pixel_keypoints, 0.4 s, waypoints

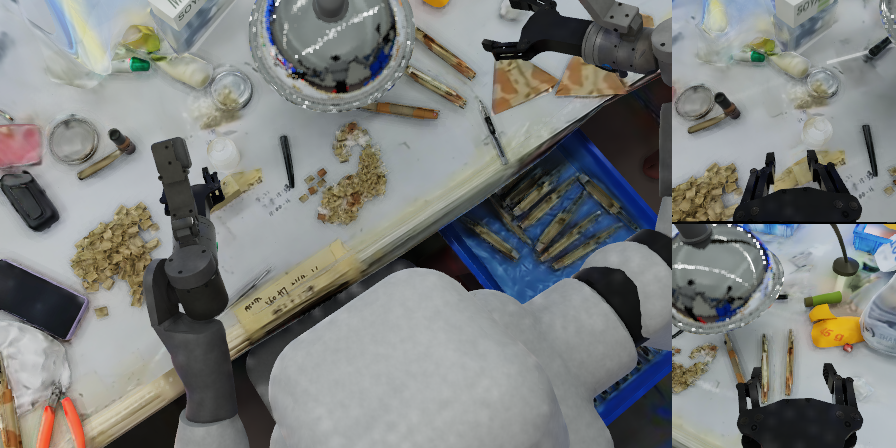R 244 -291 997, -69 -34 64, 55 -82 16, 72. L -219 -70 1038, -19 -57 80, 97 -24 6, 38. Camera 1121, 0 -18 -98

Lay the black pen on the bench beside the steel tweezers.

L416482507429419511396431512
